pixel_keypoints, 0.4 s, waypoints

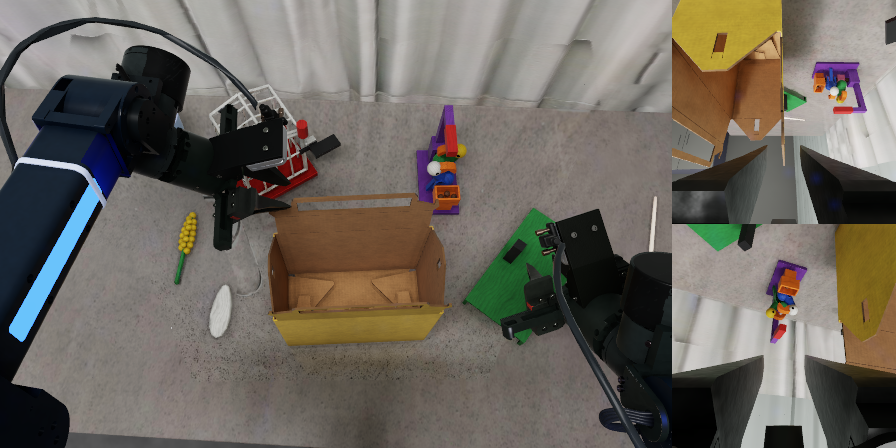R 240 51 603, -15 -38 91, -95 30 -3, 30. L -67 -36 625, 71 24 66, -3 -93 37, 29. Camera 873, -2 -39 -92

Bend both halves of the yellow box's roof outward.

R774659459689564457662609448 L354407498445425498446485495
